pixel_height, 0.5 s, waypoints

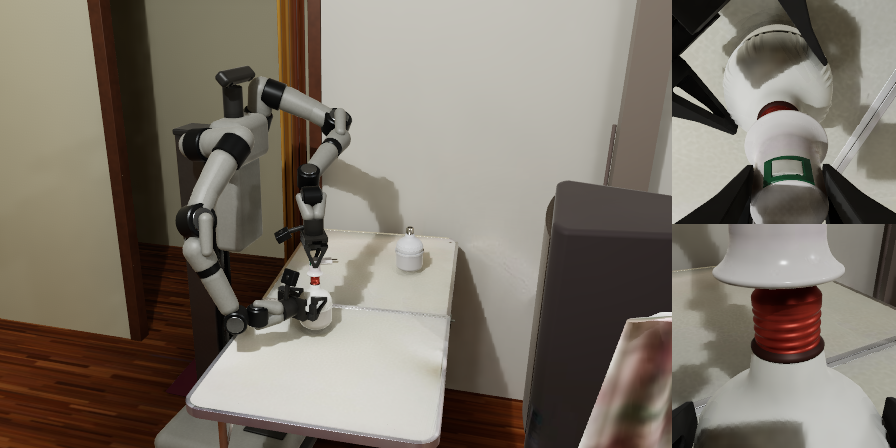R -68 810 1612, 64 3 77, 77 -1 -64, 89. L -62 710 1627, 1 100 0, -21 0 98, 32. Camera 914, 0 34 94, 100 0 0

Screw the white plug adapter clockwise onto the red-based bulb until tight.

R312296102500499501495 L315266191499500500489
